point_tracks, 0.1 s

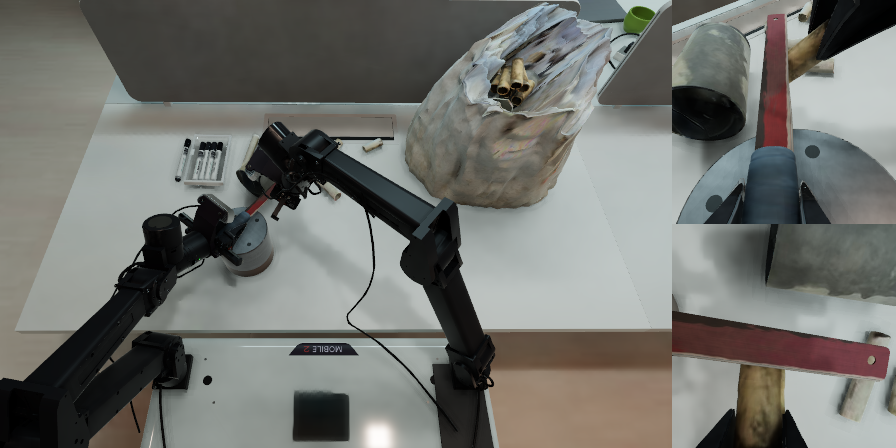R -103 -72 894, -25 16 96, 47 -84 26, 22. L -214 -1 864, 54 -41 74, 79 55 -27, 26. Camera 879, 1 -51 -86
0: (298.2, 177.0, 0.779)
1: (285.0, 199.6, 0.888)
2: (294.4, 184.0, 0.900)
10: (191.8, 249.2, 0.775)
11: (244.4, 229.6, 0.858)
12: (229.0, 217.8, 0.870)

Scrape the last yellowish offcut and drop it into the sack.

0: (301.8, 176.0, 0.766)
1: (289.7, 194.2, 0.878)
2: (294.2, 186.7, 0.883)
10: (193.1, 252.3, 0.779)
11: (242.1, 231.6, 0.865)
12: (235.6, 226.4, 0.871)
